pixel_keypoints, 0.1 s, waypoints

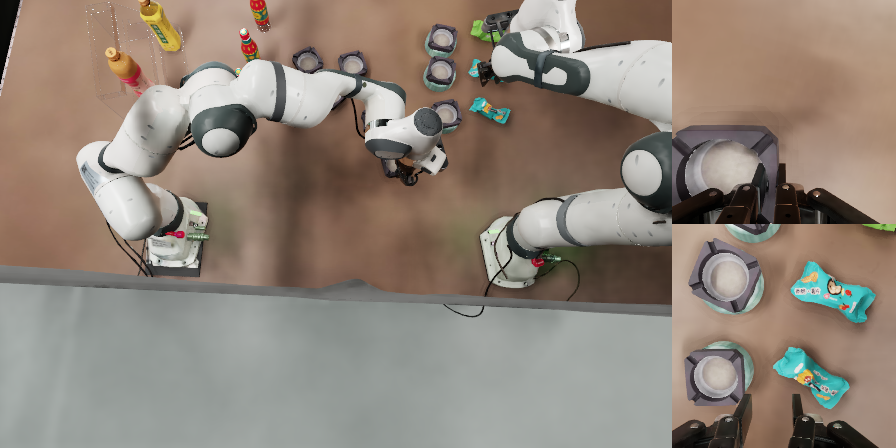R 449 -417 1119, 0 18 98, 98 -19 3, 36. L 200 -160 1213, -3 21 98, 23 95 -20, 12. Camera 1210, 0 -18 -98

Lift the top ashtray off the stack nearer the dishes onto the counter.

R672249501645289501662285500 L573406513568430514566421511
